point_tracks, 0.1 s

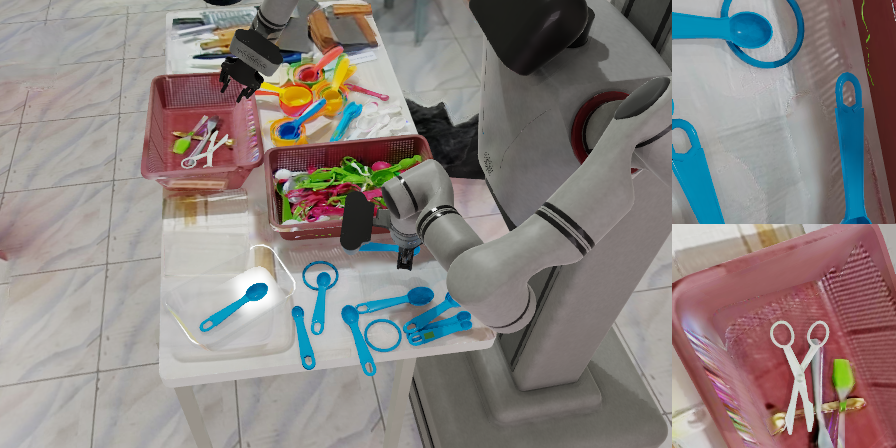R -218 -282 1322, -47 51 72, -84 -50 -19, 31. L 131 56 1156, 9 31 95, 15 -94 29, 3. Camera 963, 1 -66 -75
0: (254.2, 51.0, 1.235)
1: (243.7, 97.6, 1.327)
2: (222.7, 84.5, 1.317)
10: (407.9, 235.1, 1.043)
11: (407.4, 248.0, 1.160)
12: (405.9, 260.0, 1.153)

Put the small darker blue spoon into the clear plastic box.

0: (254.2, 51.0, 1.235)
1: (243.5, 97.4, 1.327)
2: (222.9, 84.6, 1.317)
10: (402.3, 235.1, 1.039)
11: (401.0, 248.2, 1.156)
12: (400.1, 258.6, 1.151)
